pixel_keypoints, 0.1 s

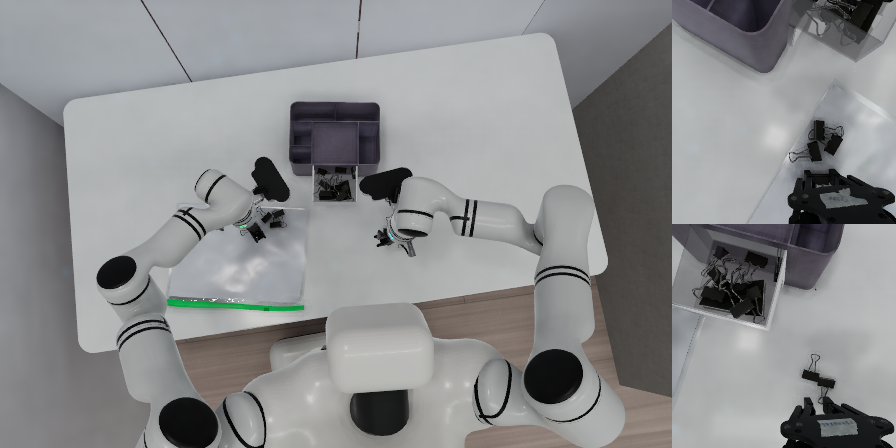R 126 34 1141, 0 17 99, 96 -26 4, 16. L -183 7 1185, 0 18 98, 53 84 -15, 25. Camera 1183, 0 -17 -98

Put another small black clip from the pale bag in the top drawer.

R566513499552528500565523499 L407486476422512479414492478
